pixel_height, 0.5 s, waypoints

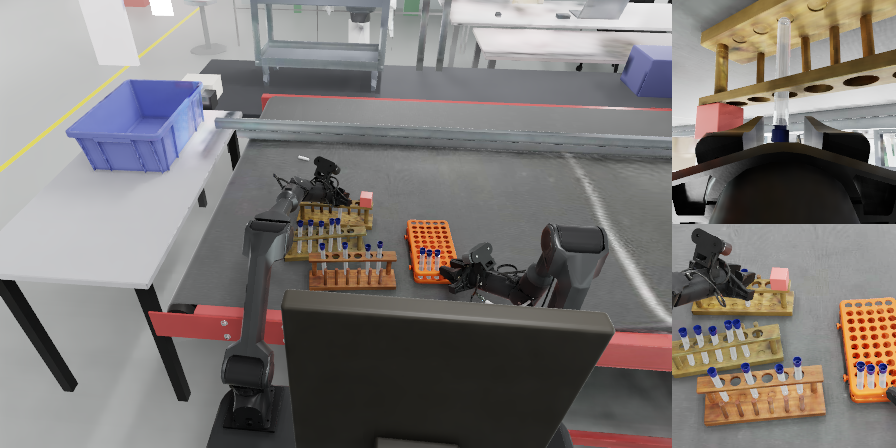R 304 852 880, -61 33 72, -77 -1 -64, 23. L 16 811 1160, 56 50 66, -77 0 64, 36. Camera 927, 0 63 78, 100 0 0

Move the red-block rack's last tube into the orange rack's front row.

R441232167504485502501 L341194117500500500501
